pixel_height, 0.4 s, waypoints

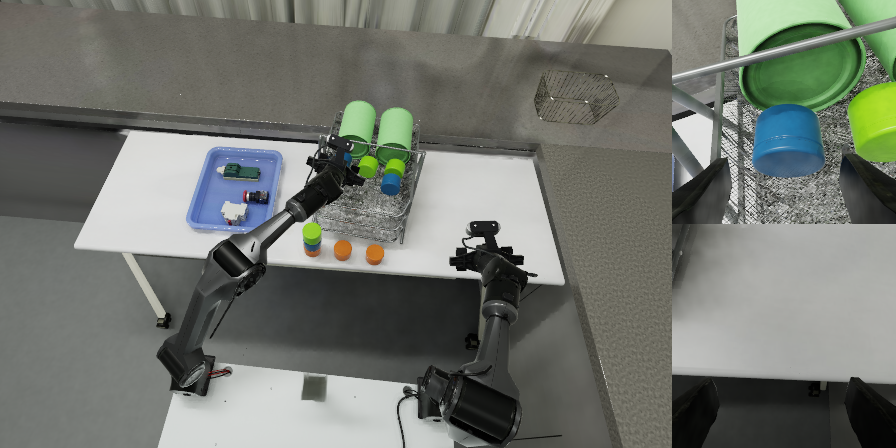R 367 808 414, 16 77 62, 98 -17 -5, 73. L 30 789 675, 18 57 80, 93 17 -32, 66. Camera 1011, 2 85 52, 100 -2 0

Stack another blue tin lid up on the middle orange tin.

R478254201501499500501 L341162192499500502501
